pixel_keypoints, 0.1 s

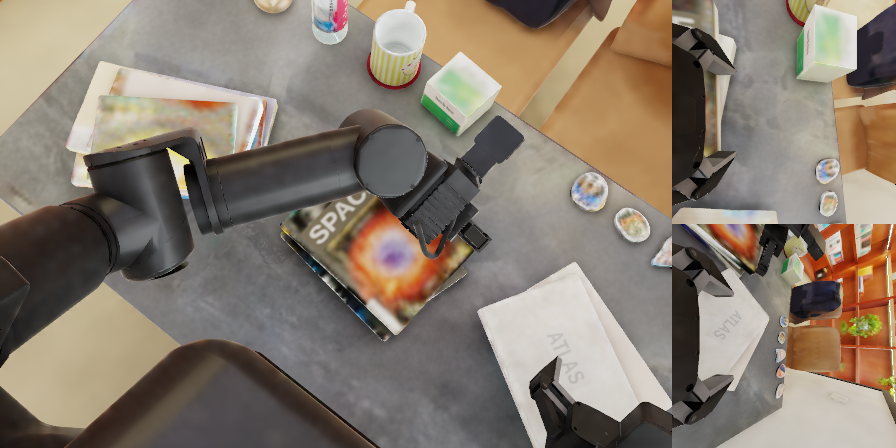R 316 186 740, 39 -54 75, 87 48 -11, 107. L 163 -19 908, 22 5 97, 71 68 -19, 107. Camera 907, 0 -26 -97

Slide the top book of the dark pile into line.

L593488499630539500568452499
